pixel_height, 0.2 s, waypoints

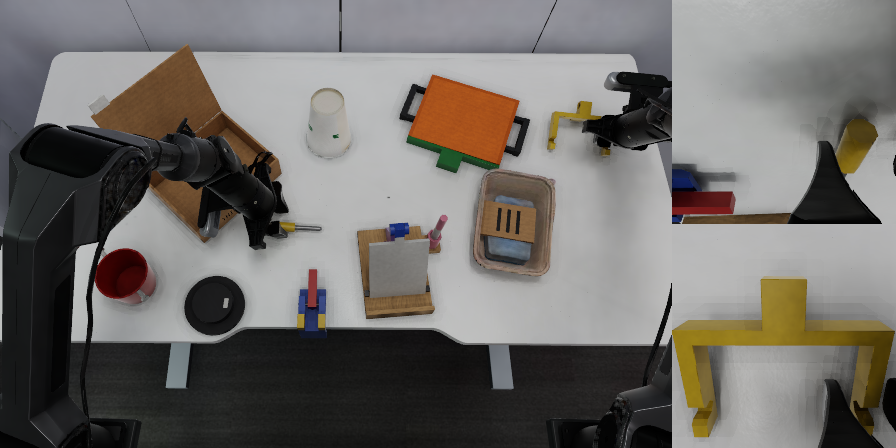R 489 822 516, 6 91 40, 99 0 -14, 30. L -108 833 354, 34 94 0, 1 0 100, 37. Camera 857, -1 92 39, 100 1 0

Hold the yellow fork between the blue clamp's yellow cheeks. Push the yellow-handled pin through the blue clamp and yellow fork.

R608138023501500499470 L282224018500501500463
